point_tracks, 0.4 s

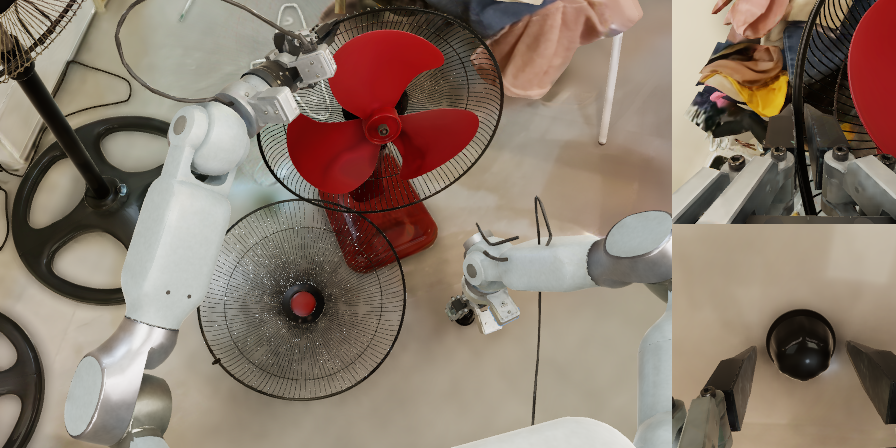R 281 194 1468, 0 41 91, -91 38 -17, 60. L -3 -305 1030, 55 -66 51, 41 74 53, 8. Camera 1433, 0 -41 -91
0: (475.4, 295.8, 1.359)
1: (481.0, 305.8, 1.475)
2: (448.6, 320.5, 1.461)
10: (288.5, 67.3, 0.968)
11: (337.8, 32.7, 1.037)
12: (330.4, 16.5, 1.023)

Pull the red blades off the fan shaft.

0: (481.7, 283.6, 1.295)
1: (486.8, 294.5, 1.412)
2: (452.8, 309.8, 1.398)
10: (288.4, 67.1, 0.968)
11: (336.8, 30.4, 1.035)
12: (331.5, 18.6, 1.025)
